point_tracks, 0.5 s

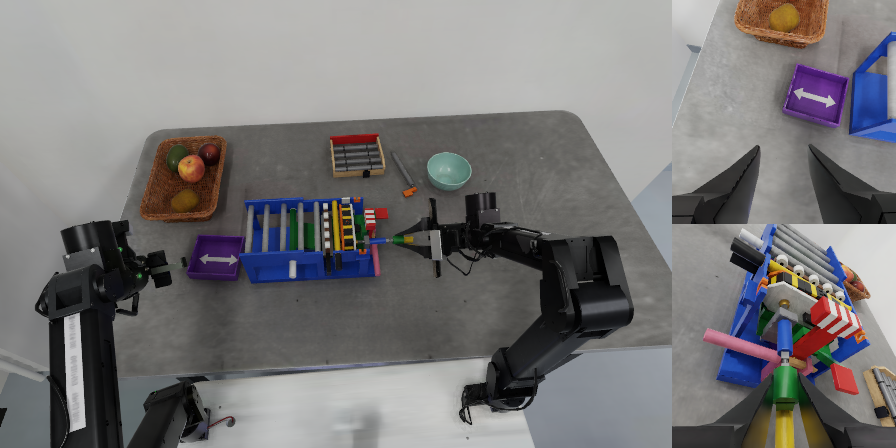R 149 36 890, -88 8 47, -6 -100 6, 18. L -345 86 723, -11 -1 99, 97 -21 11, 35. Camera 865, -1 -57 -82
0: (455.1, 236.2, 0.833)
1: (402.0, 247.9, 0.889)
2: (400.8, 231.2, 0.891)
10: (121.9, 280.3, 0.604)
11: (165.0, 267.1, 0.726)
12: (134.7, 273.8, 0.720)

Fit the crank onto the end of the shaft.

0: (449.2, 236.6, 0.834)
1: (396.2, 244.2, 0.890)
2: (395.6, 235.5, 0.891)
10: (121.8, 280.6, 0.604)
11: (164.7, 267.4, 0.726)
12: (134.9, 273.9, 0.720)
